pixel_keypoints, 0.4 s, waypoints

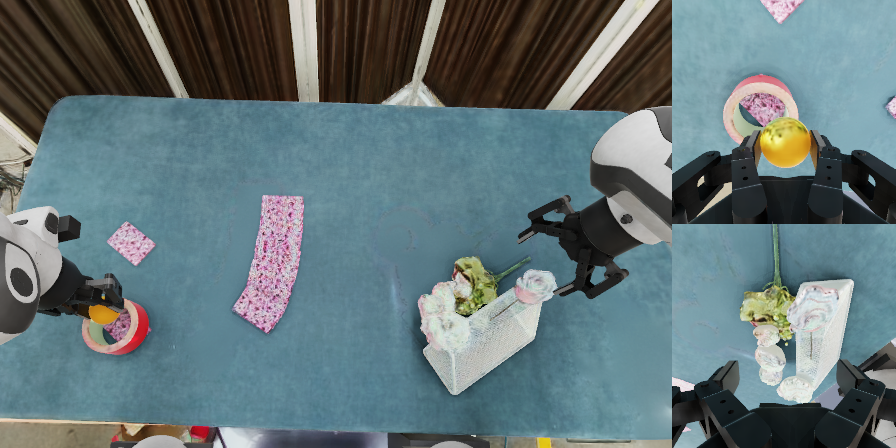R 320 63 676, -38 49 79, 49 83 -28, 85. L -383 136 704, 11 47 88, 98 -22 -1, 43. Camera 846, 1 -35 -94

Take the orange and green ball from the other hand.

R782506529697523526741604524 L213599525267636520254640517
